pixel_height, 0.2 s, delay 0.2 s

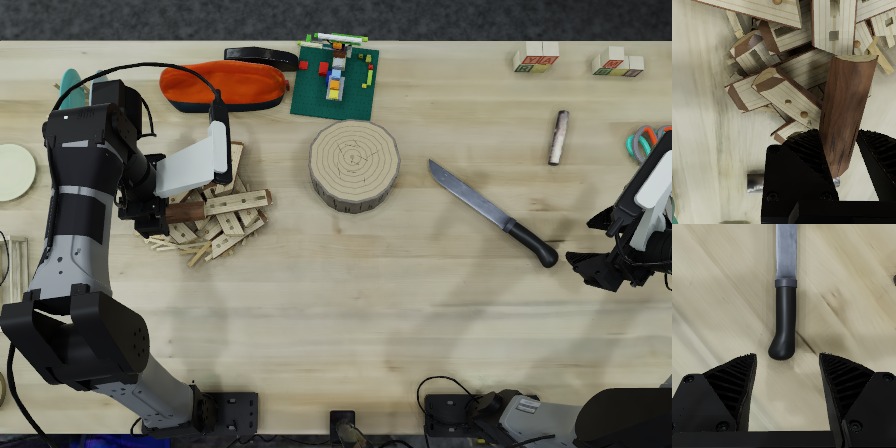R 387 725 115, -38 88 28, 61 1 79, 55. L -296 778 168, -3 99 -16, 12 -16 -98, 35. Camera 870, 0 98 19, 100 0 0

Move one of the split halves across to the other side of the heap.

R582237145500500500501 L161211107504505503465
